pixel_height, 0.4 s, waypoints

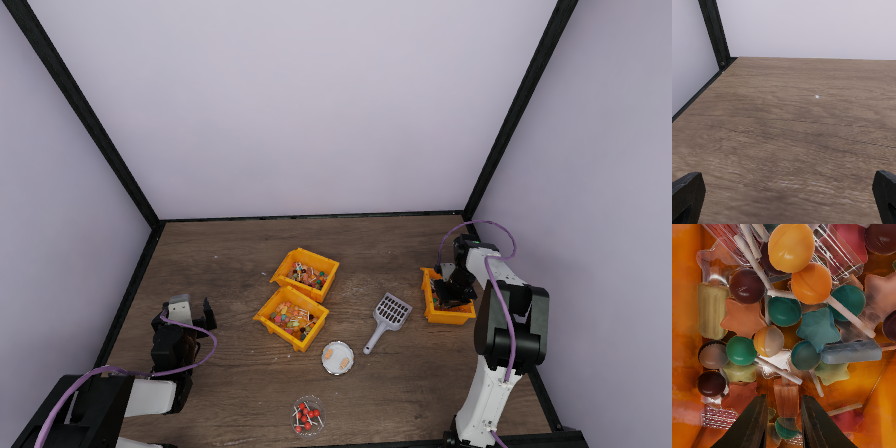R 331 841 437, -6 100 -3, 99 6 11, 17. L -382 775 395, -26 23 94, 97 5 25, 87. Camera 873, 1 75 66, 100 -1 0

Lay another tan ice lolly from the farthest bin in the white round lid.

R444309012499500501501 L188306097500500500501
